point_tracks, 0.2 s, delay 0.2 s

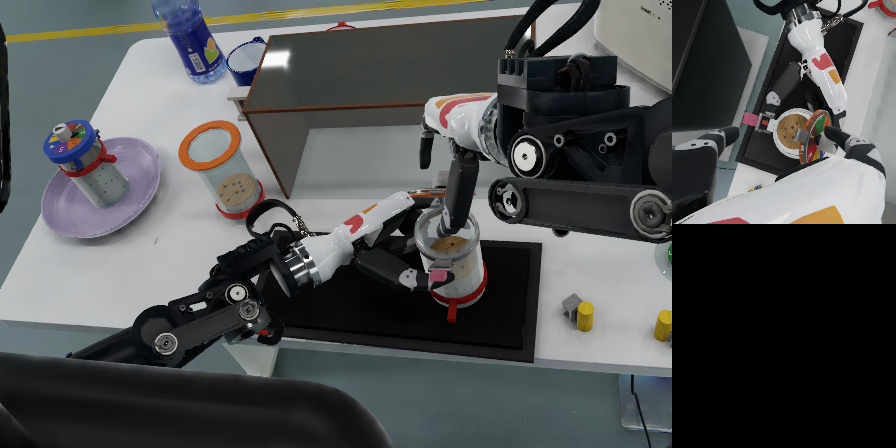R 91 -30 629, -18 60 78, -11 -80 59, 72, tips -8 85 204, -9 179 212, -16 119 145, -37 124 145, -55 128 144. L 124 29 749, 90 36 -25, 44 -78 45, 65, tips -17 103 185, -14 193 188, 1 134 131, 21 141 129, 39 150 128. Camera 715, -25 -58 -77
0: (478.2, 95.3, 0.535)
1: (443.4, 231.3, 0.602)
2: (424.2, 154.8, 0.656)
3: (-0.008, 0.085, 0.204)
4: (-0.009, 0.179, 0.212)
5: (-0.016, 0.119, 0.145)
6: (-0.037, 0.124, 0.145)
7: (-0.055, 0.128, 0.144)
10: (350.1, 211.6, 0.779)
11: (461.4, 220.5, 0.768)
12: (433.6, 281.5, 0.730)
13: (-0.017, 0.103, 0.185)
14: (-0.014, 0.193, 0.188)
15: (0.001, 0.134, 0.131)
16: (0.021, 0.141, 0.129)
17: (0.039, 0.150, 0.128)

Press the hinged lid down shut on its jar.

0: (489.0, 92.6, 0.539)
1: (448.2, 230.4, 0.603)
2: (432.6, 147.9, 0.662)
10: (351.5, 218.0, 0.775)
11: (456.1, 242.9, 0.754)
12: (443.3, 271.4, 0.736)
14: (-0.013, 0.193, 0.188)
